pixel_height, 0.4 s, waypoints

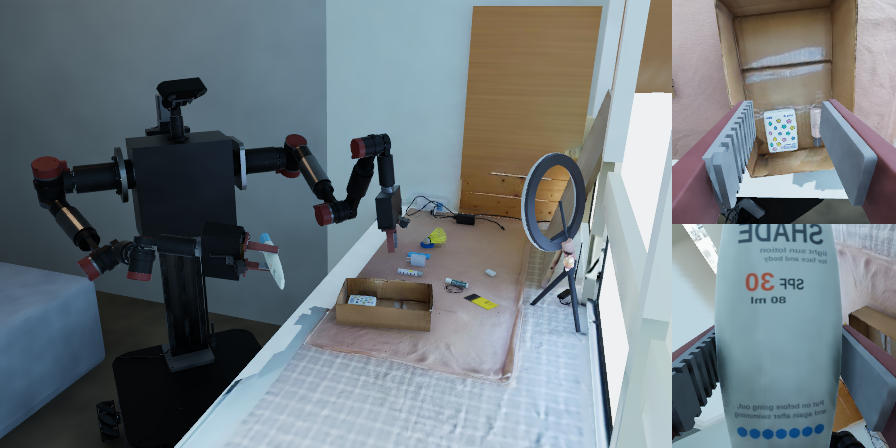R -148 544 1255, 99 15 0, -13 91 39, 53. L 160 632 1551, 11 99 -6, -27 -3 -96, 34. Base. Head 28 46. Camera 843, 0 34 94, 100 0 0

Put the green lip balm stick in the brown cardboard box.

R272259300500500500459 L404231249498502502501 B500500500 E500500
